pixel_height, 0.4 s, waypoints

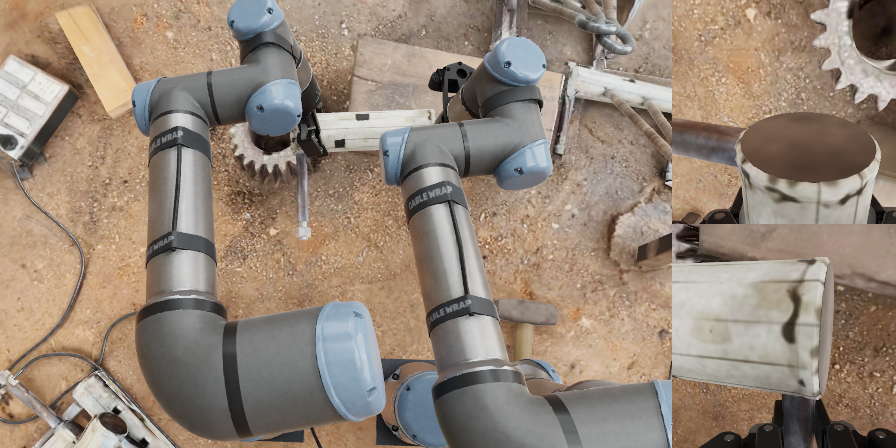R 134 1020 353, -28 95 -14, 96 29 3, 23. L -53 1022 409, 26 95 -20, -3 21 98, 71. Camera 1260, -2 97 23, 100 3 0

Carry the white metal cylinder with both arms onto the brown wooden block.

R485116222501513500477 L386079220500513500460
